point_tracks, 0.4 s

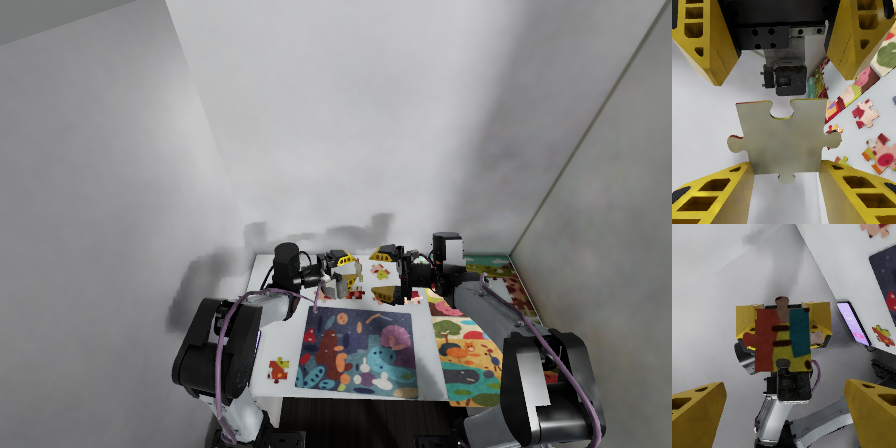R 96 123 724, -95 2 31, 10 97 24, 80. L 43 116 773, 96 -15 24, 9 96 25, 44. Camera 821, -3 -71 -71
0: (425.7, 275.5, 0.686)
1: (373.5, 254.8, 0.712)
2: (376.2, 292.5, 0.735)
10: (307.6, 276.7, 0.744)
11: (353.1, 279.1, 0.781)
12: (351.4, 256.7, 0.765)

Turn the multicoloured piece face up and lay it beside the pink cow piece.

0: (412.3, 272.4, 0.695)
1: (360.8, 253.4, 0.724)
2: (365.3, 290.7, 0.746)
10: (307.1, 276.2, 0.742)
11: (352.6, 276.7, 0.778)
12: (351.2, 258.2, 0.765)
